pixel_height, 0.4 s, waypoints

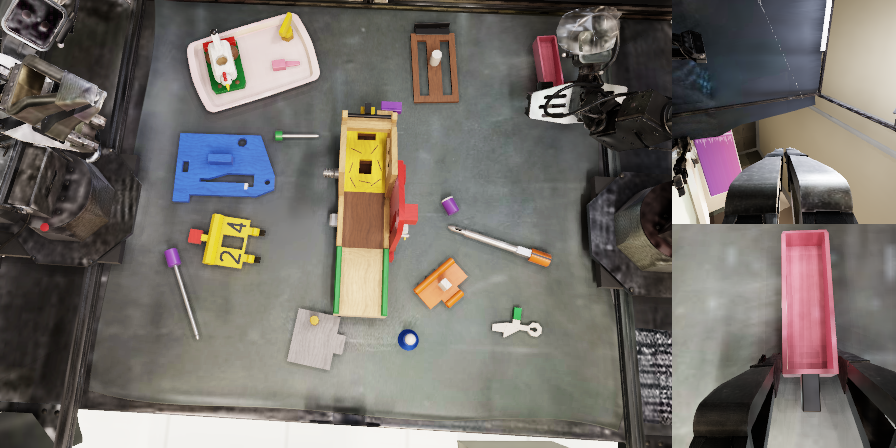R 375 837 462, -2 71 71, 100 -2 5, 34. L -194 377 201, 86 -48 -16, -48 -88 6, 0. Camera 863, 0 97 25, 100 0 0

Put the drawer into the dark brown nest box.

R506031130504471547466 L092096485500500500500
